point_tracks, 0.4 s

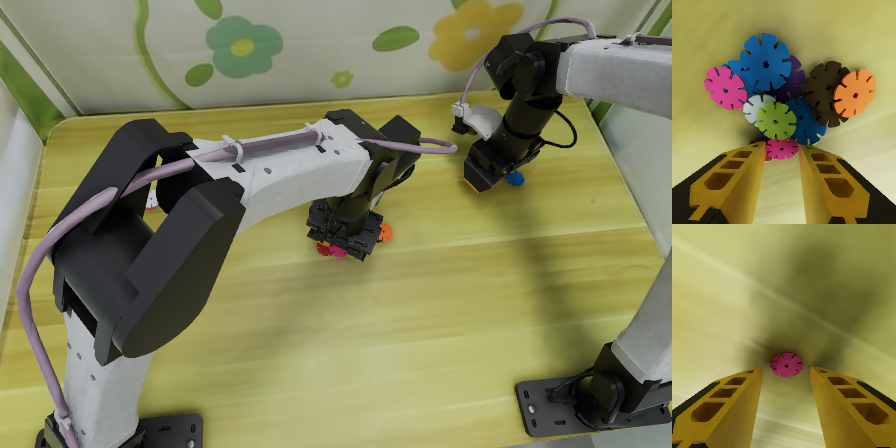R 260 -82 727, -4 46 89, 80 -51 31, 45. L 7 31 661, -7 44 89, 91 40 -13, 32. Camera 621, 5 -44 -90
0: (518.7, 129.1, 0.621)
1: (475.3, 184.9, 0.717)
2: (502.0, 166.5, 0.737)
10: (347.9, 206.7, 0.554)
11: (355.9, 251.0, 0.657)
12: (325.6, 237.4, 0.664)

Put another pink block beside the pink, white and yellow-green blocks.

0: (517.5, 108.2, 0.577)
1: (472.3, 171.1, 0.673)
2: (500.0, 150.3, 0.694)
10: (333.0, 189.6, 0.522)
11: (343.8, 237.1, 0.627)
12: (314.8, 226.2, 0.632)
